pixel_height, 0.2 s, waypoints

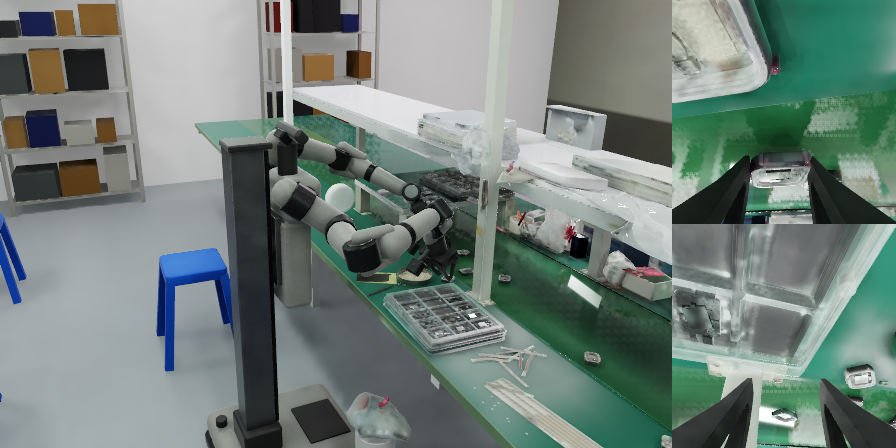R 321 742 1596, 31 93 19, -55 1 84, 41. L 382 808 1903, 48 87 10, -18 -1 98, 36. Base. Camera 830, 0 34 94, 100 0 0

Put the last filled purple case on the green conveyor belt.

R444275088500500501501 L445257014500500500490 B500500499
